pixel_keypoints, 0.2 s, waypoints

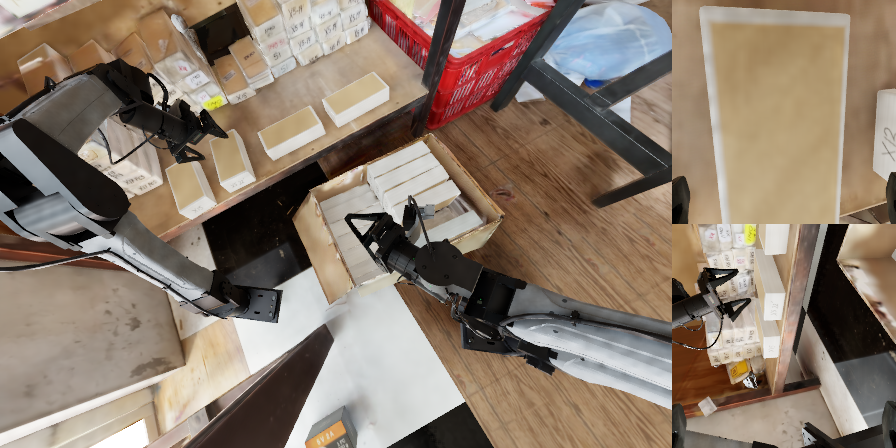R 49 14 443, -70 -44 56, 37 45 81, 98. L -352 -222 616, 34 4 94, 81 -52 -27, 98. Camera 567, -15 -30 -94

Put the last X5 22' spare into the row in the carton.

R576558500514488494531528505 L331354500391362498362403502
